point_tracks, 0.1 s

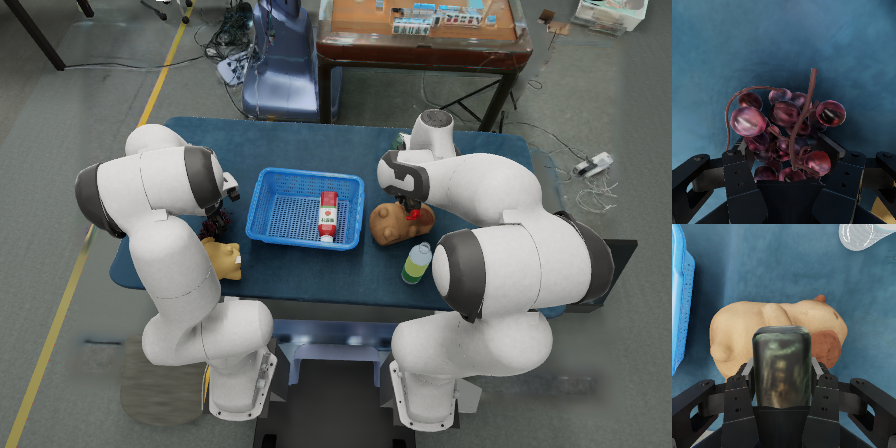R 219 -73 1123, 0 48 88, 99 -13 7, 42. L -399 0 1271, -14 56 81, 62 69 -37, 51. Camera 1136, 0 -48 -88
0: (418.8, 174.6, 1.018)
1: (400.8, 200.3, 1.121)
2: (421.7, 197.7, 1.125)
10: (210.0, 201.9, 1.173)
11: (220.2, 231.6, 1.258)
12: (209.5, 216.8, 1.284)

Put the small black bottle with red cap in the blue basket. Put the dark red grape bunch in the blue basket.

0: (394.6, 173.5, 1.019)
1: (385.4, 198.2, 1.124)
2: (393.1, 197.6, 1.125)
10: (209.8, 199.6, 1.164)
11: (217.0, 225.5, 1.256)
12: (212.2, 218.9, 1.268)
